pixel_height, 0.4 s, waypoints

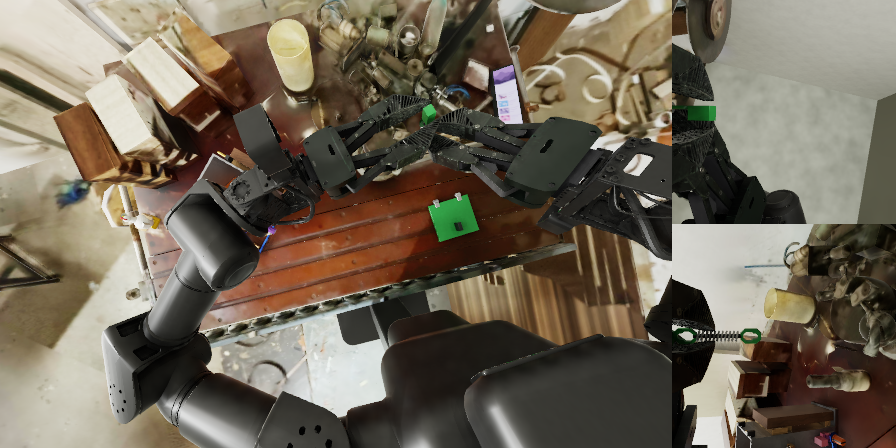R 135 322 138, -66 54 52, -58 8 -81, 10. L 118 287 143, 90 -9 44, 41 -22 -89, 26. Camera 700, -1 100 0, 100 1 0

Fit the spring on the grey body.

R430131378500500500490 L428115413500500500474
